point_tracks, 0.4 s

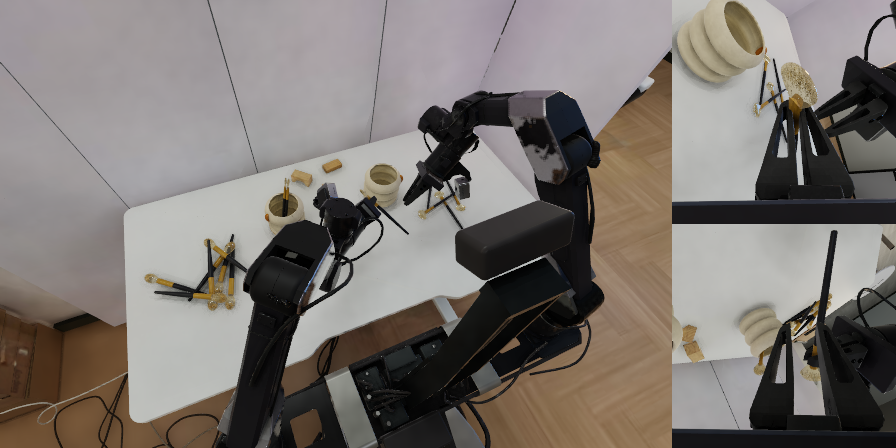R 173 -61 785, -56 72 41, -8 45 -89, 20. L 83 -54 772, 50 -56 66, 54 -39 -74, 7. Camera 802, 0 -55 -83
0: (443.6, 158.2, 0.735)
1: (407.7, 195.5, 0.803)
2: (409.5, 201.7, 0.767)
10: (347.2, 230.6, 0.693)
11: (375.2, 198.5, 0.762)
12: (367.9, 203.6, 0.783)

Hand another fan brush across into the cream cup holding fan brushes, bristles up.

0: (443.3, 152.3, 0.753)
1: (416.2, 190.7, 0.835)
2: (419.7, 199.0, 0.803)
10: (324.6, 222.2, 0.677)
11: (351.7, 192.6, 0.757)
12: (345.3, 195.5, 0.770)
